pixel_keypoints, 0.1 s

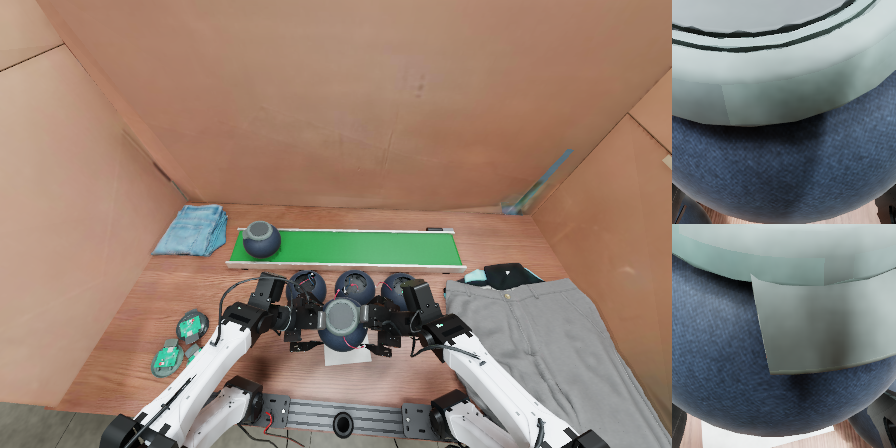R 80 276 685, -74 27 61, 10 -86 50, 94. L -44 271 689, 76 33 56, -1 87 -50, 94. Camera 850, -1 -65 -76

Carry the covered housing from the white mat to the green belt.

R570641441524686421524609429 L444631439487679423491608424
